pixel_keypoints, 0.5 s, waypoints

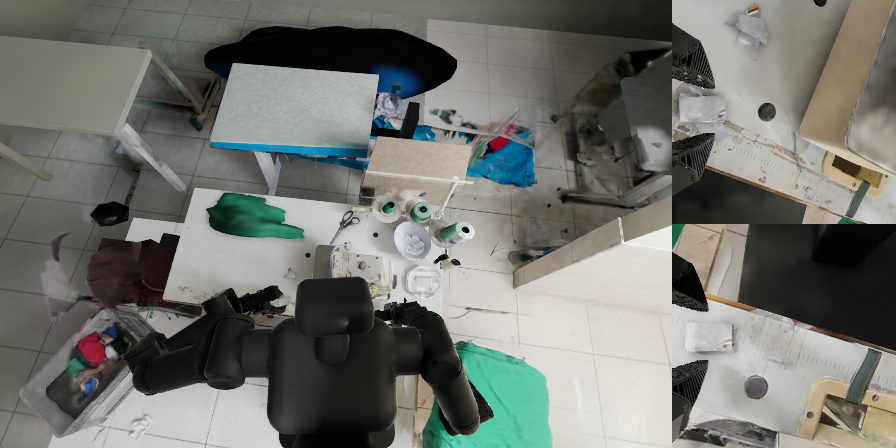R 215 393 1373, -13 37 92, -17 -92 34, 46. L -222 320 1378, 48 14 87, 33 89 -33, 43. Camera 1451, -1 -34 -94

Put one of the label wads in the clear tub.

R559636514552653513548628512 L428617500450627499445601502
